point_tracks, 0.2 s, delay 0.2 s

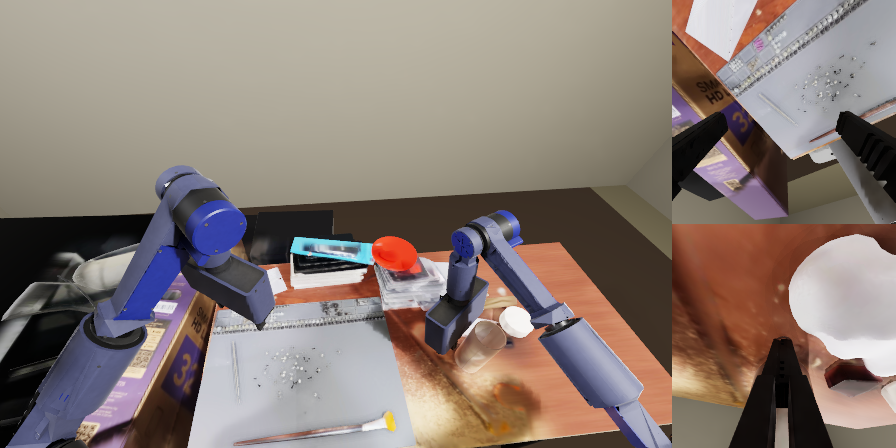R 254 261 637, 14 81 56, 76 -46 46, 0. L -171 159 524, -1 70 72, 88 34 -32, 82. Base. Camera 654, 1 -70 -72
0: (457.1, 307.6, 0.569)
1: (449.4, 346.3, 0.632)
2: (454.7, 340.4, 0.641)
10: (223.0, 274.2, 0.438)
11: (263.7, 325.2, 0.508)
12: (219.4, 300.4, 0.540)
base: (0.000, 0.000, 0.000)

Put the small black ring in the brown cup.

0: (450.4, 307.0, 0.570)
1: (444.8, 345.2, 0.633)
2: (449.7, 339.0, 0.643)
